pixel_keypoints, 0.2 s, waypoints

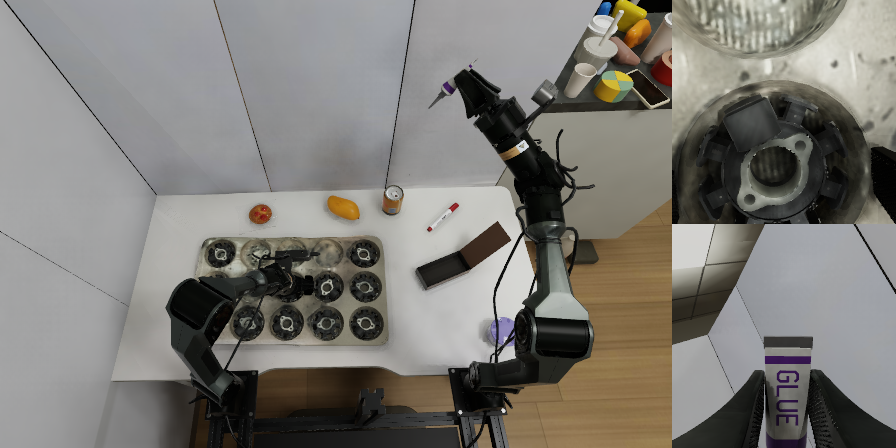R 217 -246 625, -63 -77 -12, 42 -47 77, 24. L -138 185 1106, 3 25 97, 100 -1 -3, 99. Camera 1082, -3 -50 -87

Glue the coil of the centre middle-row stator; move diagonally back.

R670366500628283508630279492 L447588513469593512439593511
